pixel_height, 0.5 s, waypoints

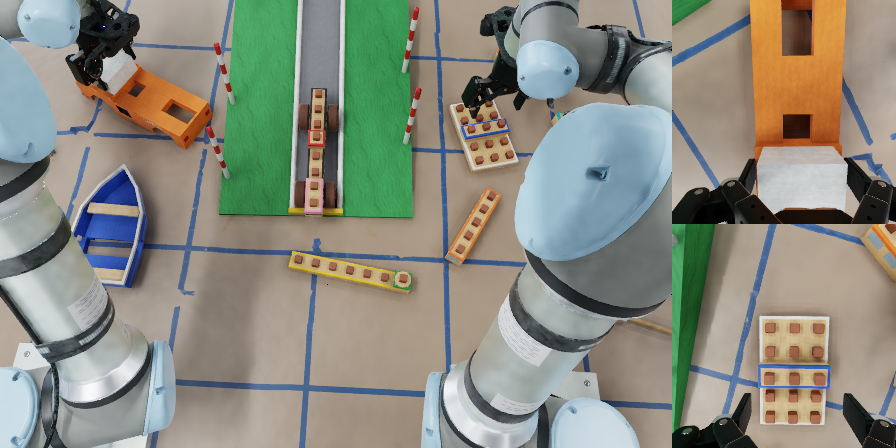R 314 809 582, 0 100 0, 98 0 21, 87. L -427 822 674, 0 100 0, -50 0 -87, 87. Camera 900, 1 92 39, 100 -1 0

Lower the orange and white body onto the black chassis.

R494111091500500500501 L120077068500500500501
